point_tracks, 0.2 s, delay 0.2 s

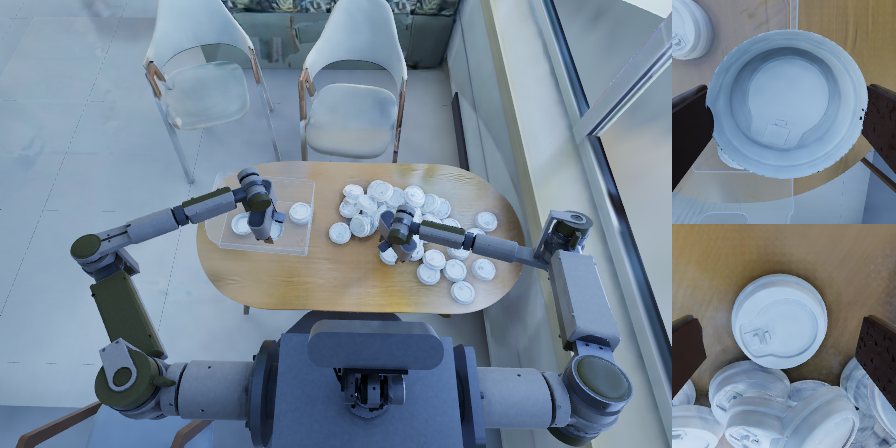R 187 87 1294, 0 40 92, -53 -78 34, 84. L -202 14 1180, 3 43 90, -10 90 -42, 79. Camera 1268, -1 -43 -90
0: (396.0, 236.5, 1.184)
1: (399.7, 261.9, 1.276)
2: (382.1, 237.5, 1.311)
10: (263.4, 210.7, 1.072)
11: (268.3, 243.0, 1.159)
12: (273.9, 214.3, 1.201)

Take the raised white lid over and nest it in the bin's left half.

0: (396.3, 236.7, 1.187)
1: (399.9, 262.0, 1.279)
2: (382.3, 237.8, 1.315)
10: (263.2, 210.8, 1.073)
11: (268.7, 237.0, 1.169)
12: (272.0, 220.0, 1.194)
